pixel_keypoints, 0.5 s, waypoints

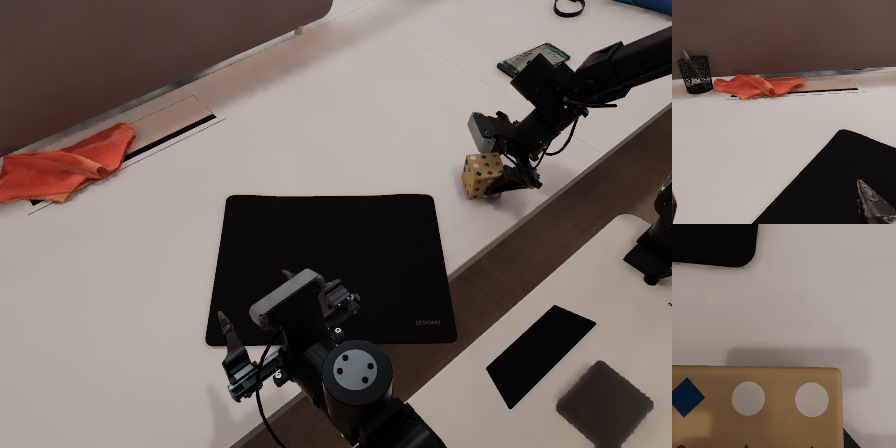R 262 -82 939, -54 58 61, -11 -77 63, 57. L -90 90 622, -65 -55 53, 76 -50 42, 87. Camera 704, 0 -63 -77

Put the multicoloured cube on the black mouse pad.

R666358413614445432610422407 L489722500
